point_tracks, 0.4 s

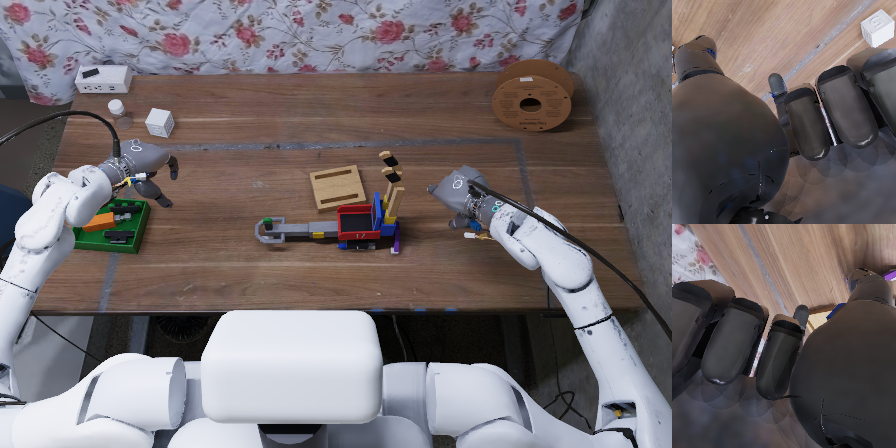R 236 -30 1198, 18 20 96, 35 90 -26, 45, tips -58 -135 236, -55 -190 236, -23 -145 131, -4 -146 130, 13 -153 123. L -358 -72 1221, 0 49 87, -1 -87 49, 56, tips -67 140 220, -67 207 219, -29 158 121, -10 158 117, 5 162 110. Camera 1252, 0 -50 -87
0: (449.4, 194.9, 1.083)
1: (442.8, 195.6, 1.206)
2: (455.4, 223.5, 1.189)
3: (-0.058, -0.135, 0.236)
4: (-0.055, -0.190, 0.236)
5: (-0.023, -0.145, 0.131)
6: (-0.004, -0.146, 0.130)
7: (0.013, -0.153, 0.123)
10: (151.5, 156.6, 1.116)
11: (169.8, 175.4, 1.239)
12: (164.8, 205.6, 1.202)
13: (-0.067, 0.140, 0.220)
14: (-0.067, 0.207, 0.219)
15: (-0.029, 0.158, 0.121)
16: (-0.010, 0.158, 0.117)
17: (0.005, 0.162, 0.110)

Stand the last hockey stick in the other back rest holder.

0: (462.1, 173.6, 1.101)
1: (452.0, 183.0, 1.226)
2: (460.9, 214.4, 1.199)
3: (-0.060, -0.132, 0.237)
4: (-0.056, -0.193, 0.237)
10: (151.5, 156.6, 1.116)
11: (169.9, 175.0, 1.240)
12: (164.7, 206.1, 1.201)
14: (-0.066, 0.206, 0.219)
